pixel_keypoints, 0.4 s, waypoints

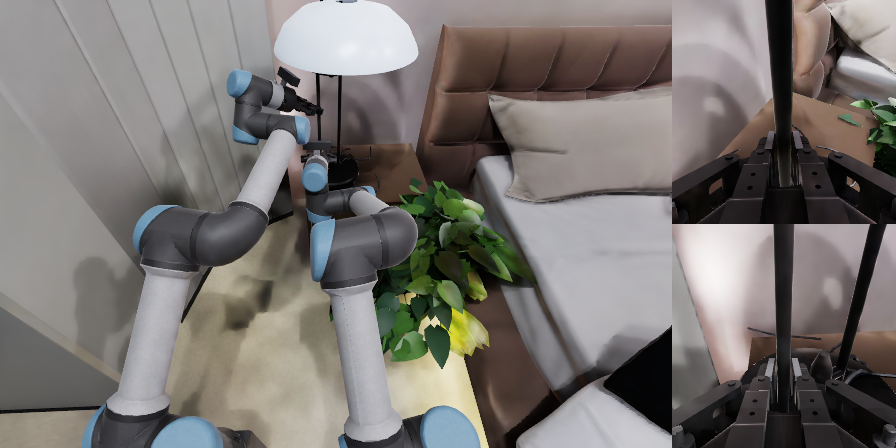R -61 -262 1200, 1 -45 89, 100 1 -1, 12. L -65 -386 1083, 72 0 69, 54 62 -57, 12. Camera 1187, 0 -68 -73

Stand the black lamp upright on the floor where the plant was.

R480412472479397473484397474 L447318470479334477475330471
